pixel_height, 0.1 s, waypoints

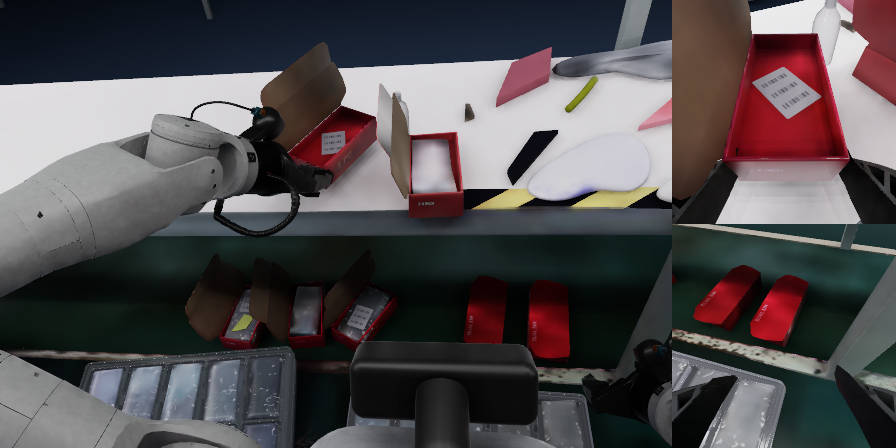R 318 833 440, -9 71 70, 99 0 13, 82. L -111 555 657, 46 64 61, 80 0 -60, 70. Camera 1006, -9 71 69, 99 13 0

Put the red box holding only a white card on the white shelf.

R614373173500500500501 L312174444499502501482
